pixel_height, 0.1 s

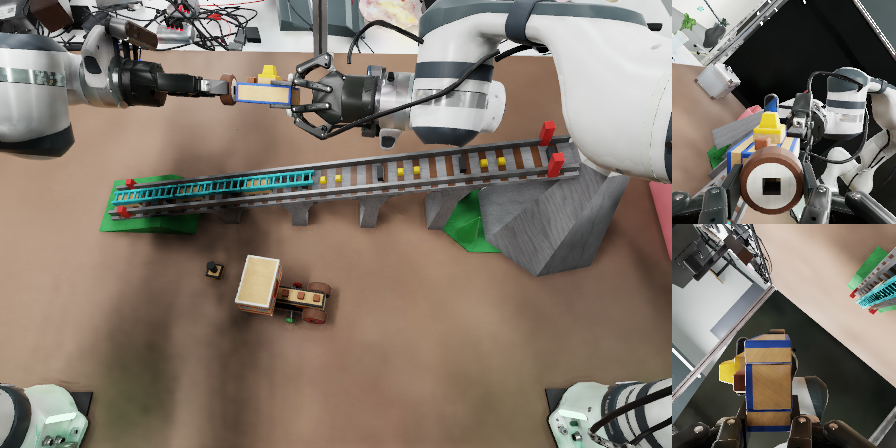R -82 504 493, -97 15 20, -5 67 -74, 32. L -177 517 518, 100 1 -4, -2 -76 -65, 52. Camera 847, 2 89 45, 100 -3 0

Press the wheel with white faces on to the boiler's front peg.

R282095340499501499469 L222090311500511490460
